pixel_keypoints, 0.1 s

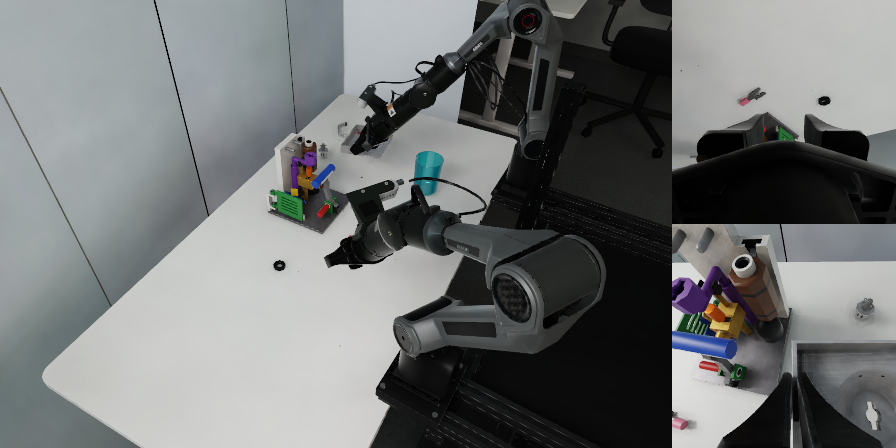R 50 -189 1253, -65 47 60, 32 -55 77, 4. L 39 53 926, -27 24 93, -89 31 -33, 36. Camera 851, 0 -73 -69

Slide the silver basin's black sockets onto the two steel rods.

R548330477515382479517379475 L544522500509549501533536499
